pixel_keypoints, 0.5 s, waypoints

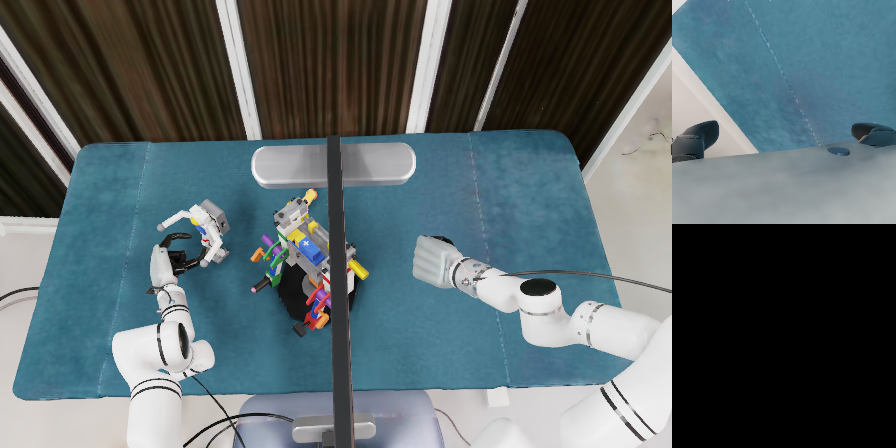R 229 90 1074, 48 28 83, -82 -18 54, 103, tips -15 69 143, -23 159 147, -24 69 86, -40 74 74, -55 78 62. L -327 46 1274, 62 -52 59, -77 -55 32, 45, tips -11 90 127, 3 129 151, 10 72 83, 28 75 80, 45 79 71. Camera 1238, -1 -49 -87

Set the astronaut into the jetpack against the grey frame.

R595546500647579498586558502t500500500i500500500 L328559502359503502380529501t500500500i500500500
